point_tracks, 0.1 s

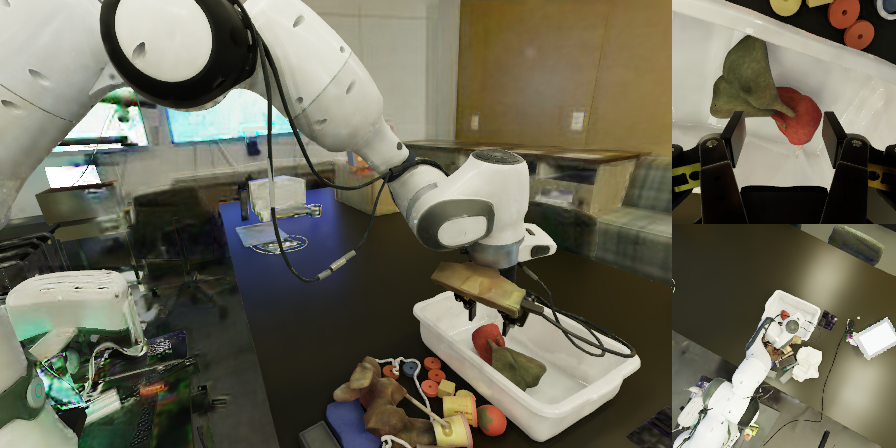R 297 192 643, 19 84 51, -71 -24 66, 60. Camera 557, -6 -95 -31
0: (491.4, 275.7, 0.582)
1: (510.7, 332.0, 0.616)
2: (468.6, 314.0, 0.669)

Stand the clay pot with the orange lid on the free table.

0: (491.2, 286.0, 0.545)
1: (502.3, 347.3, 0.582)
2: (464.7, 318.6, 0.641)
